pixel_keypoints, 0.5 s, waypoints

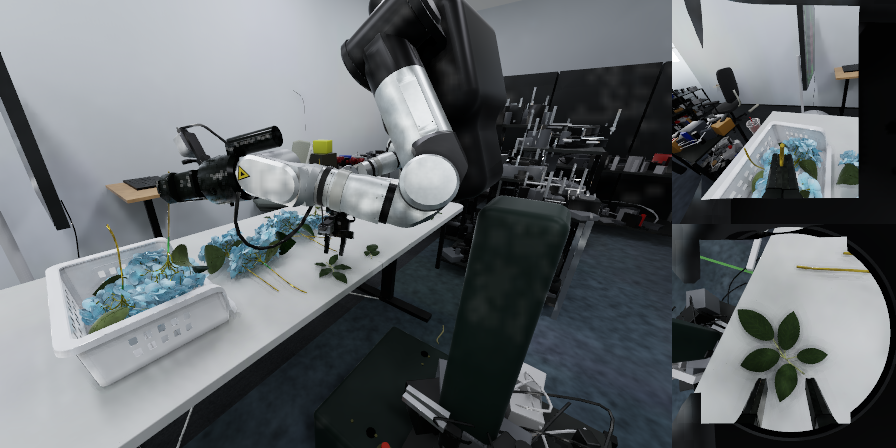R -7 90 876, -13 99 -10, -96 -10 27, 42. L -344 -65 543, -94 10 33, 32 -16 93, 0. Camera 451, 0 -93 -37

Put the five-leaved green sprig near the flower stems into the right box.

R502500508505554510490551506 L384473530343484523338484534
